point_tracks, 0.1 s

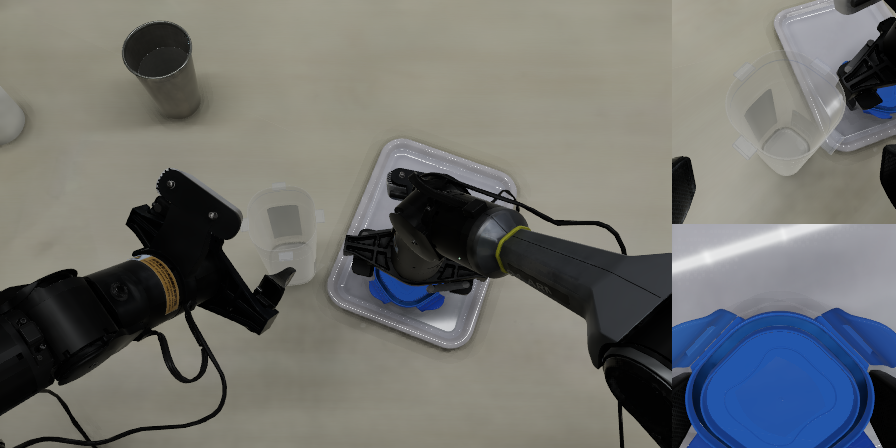R 91 60 771, 1 31 95, 98 20 -7, 88. L -93 23 618, 41 -22 89, 78 59 -22, 99. Camera 782, 0 -35 -94
0: (421.2, 244.8, 0.657)
1: (367.0, 263.1, 0.775)
2: (452.4, 280.9, 0.767)
10: (163.8, 283.3, 0.512)
11: (288.3, 283.2, 0.605)
12: (199.1, 212.4, 0.631)

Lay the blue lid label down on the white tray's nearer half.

0: (422.8, 248.0, 0.671)
1: (372.5, 266.1, 0.789)
2: (451.5, 283.8, 0.780)
10: (163.8, 283.3, 0.512)
11: (288.5, 283.4, 0.605)
12: (198.9, 212.3, 0.632)
